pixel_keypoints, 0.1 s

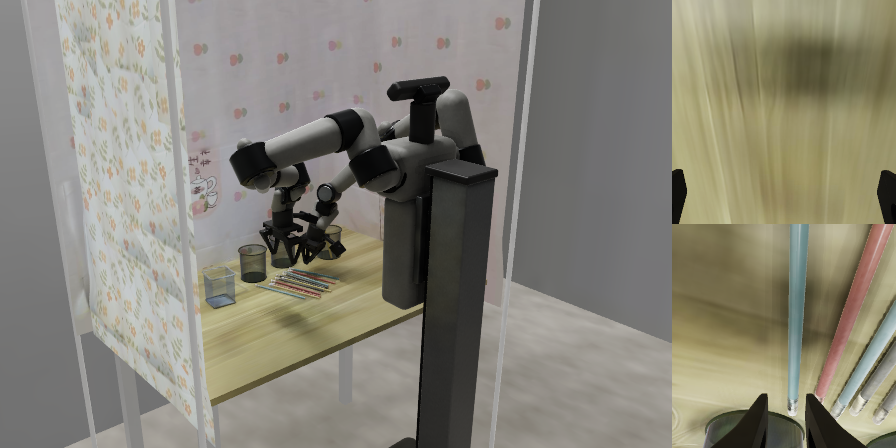R -92 117 2072, -26 85 46, -46 31 -83, 17. L -144 86 1745, 0 94 33, 65 25 -72, 89. Camera 866, 0 -94 -34

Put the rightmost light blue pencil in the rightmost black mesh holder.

R481510499474554496470559500
